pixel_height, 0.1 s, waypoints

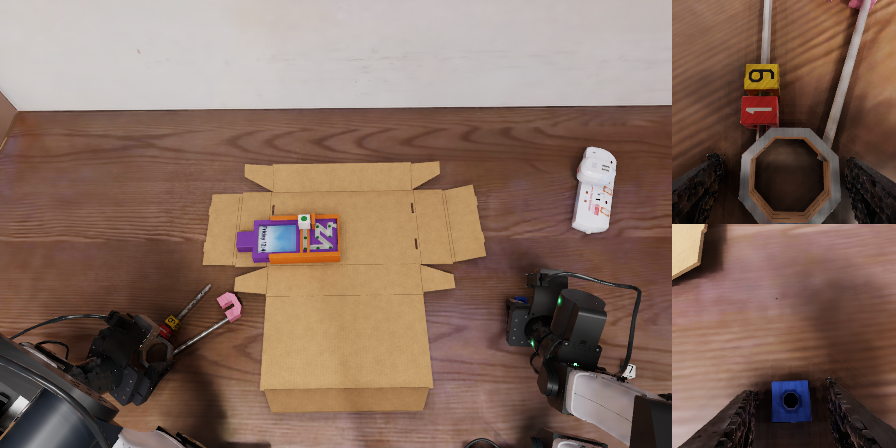R 329 802 287, 2 69 72, 100 1 -4, 40. L -326 804 203, 39 77 51, 80 0 -60, 72. Camera 818, -1 87 50, 100 1 0

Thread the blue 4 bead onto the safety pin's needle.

R522307014499500500501 L154353013500500498501
